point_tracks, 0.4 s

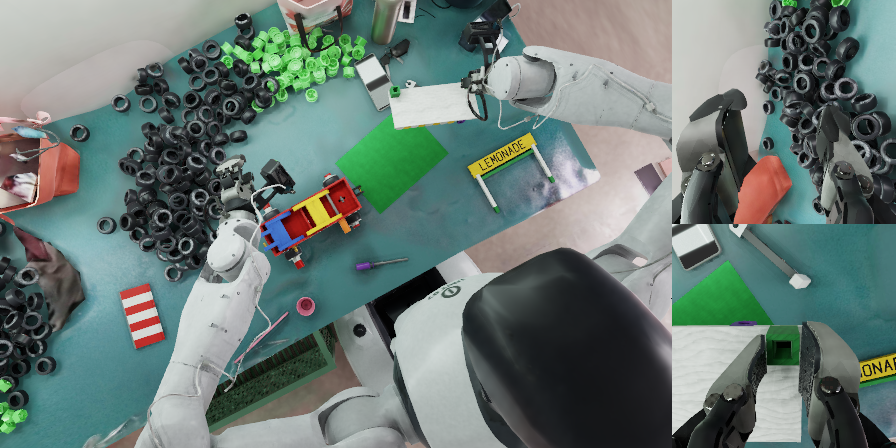R 323 -340 1043, -13 -29 95, 99 -13 10, 21. L -207 -119 936, -13 -77 62, 42 53 74, 43. Camera 1265, 0 -4 -100
0: (494.1, 81.0, 0.930)
1: (462.2, 83.1, 1.042)
2: (478.6, 81.4, 1.045)
10: (239.0, 210.6, 0.862)
11: (248.2, 177.5, 0.960)
12: (230.9, 159.3, 0.913)

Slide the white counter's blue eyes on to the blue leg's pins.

0: (475.1, 91.8, 0.928)
1: (447.7, 93.7, 1.041)
2: (455.6, 92.5, 1.044)
10: (245.1, 206.3, 0.861)
11: (249.9, 172.1, 0.956)
12: (230.4, 156.5, 0.910)
